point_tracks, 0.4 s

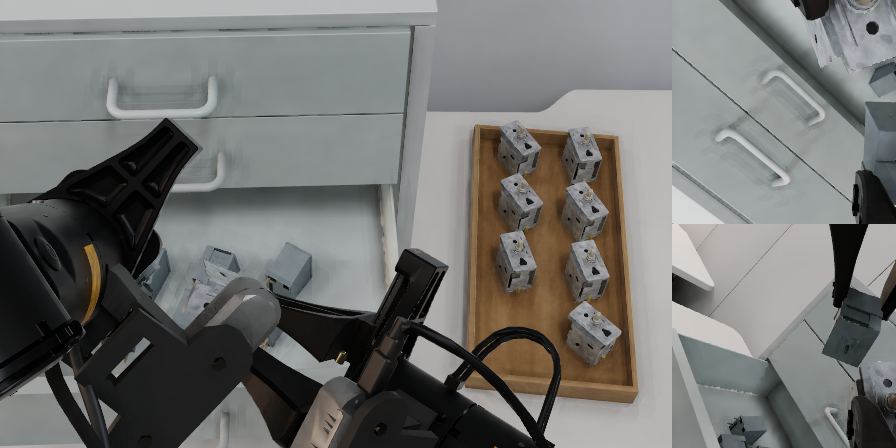R -47 53 553, -80 -47 36, 44 -88 -18, 22. L -122 13 543, -1 -6 100, -69 72 4, 20. Camera 765, 1 -60 -80
0: (438.6, 450.0, 0.510)
1: (230.5, 359.0, 0.557)
2: (263.9, 290.3, 0.549)
10: (36.6, 275.9, 0.423)
11: (74.0, 277.3, 0.543)
12: (126.3, 221.6, 0.542)

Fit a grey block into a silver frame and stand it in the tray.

0: (438.5, 449.9, 0.510)
1: (239.1, 341.2, 0.555)
2: (255.0, 308.3, 0.551)
10: (42.7, 280.7, 0.424)
11: (93.0, 264.4, 0.544)
12: (119.3, 236.5, 0.543)
